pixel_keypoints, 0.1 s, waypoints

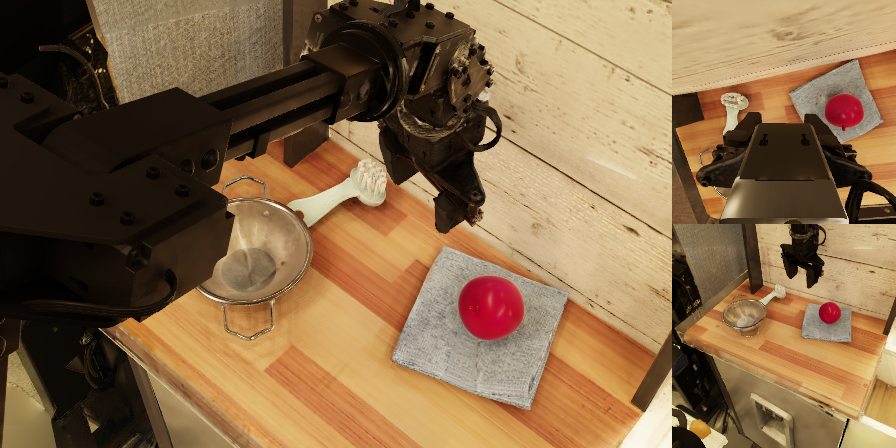R 62 -22 660, 7 46 89, 60 69 -40, 42. Camera 610, 0 -60 -80

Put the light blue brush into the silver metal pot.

R489287600489366586520454596
